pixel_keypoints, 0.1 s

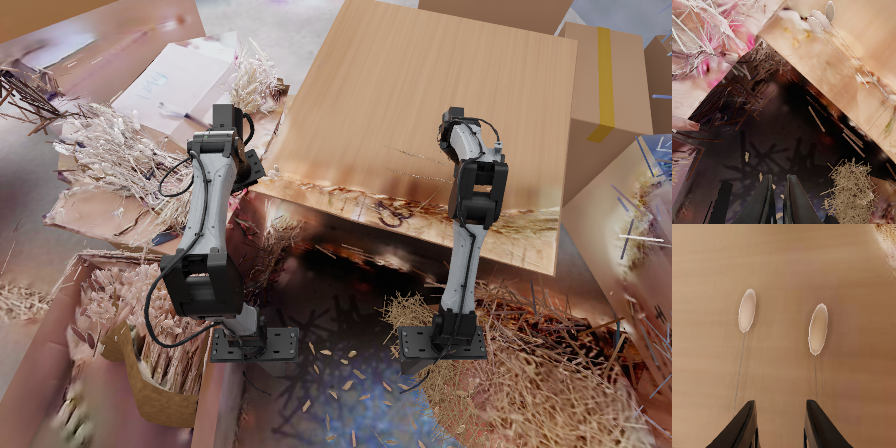R 425 -150 1114, 66 35 67, -22 94 -28, 25. L -212 -104 890, -3 12 99, 91 -42 7, 8. Camera 1455, 1 -47 -88

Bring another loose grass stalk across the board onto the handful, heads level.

R624403504643425500642441501 L399415500418431500405440500
